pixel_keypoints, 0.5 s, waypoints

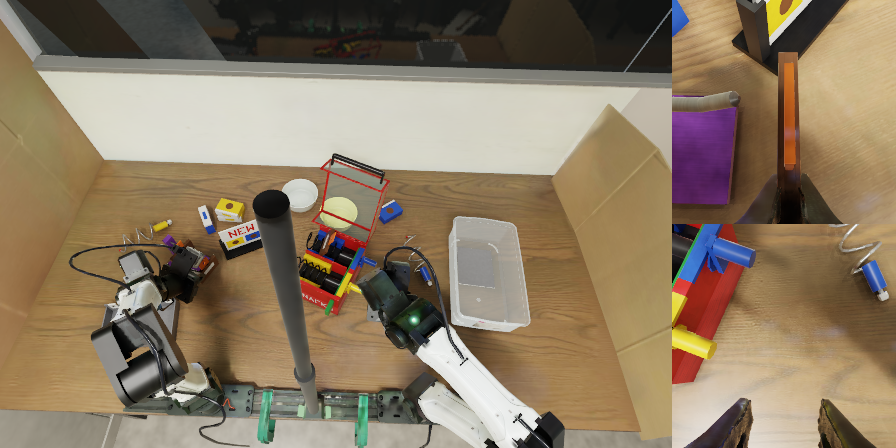R 124 175 865, 5 -3 100, 99 9 -5, 33. L -372 143 1007, 32 -10 94, 88 40 -26, 9. Camera 1008, 2 -54 -84

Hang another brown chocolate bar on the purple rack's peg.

R558631500539609500565612500 L331591496367575496362569494
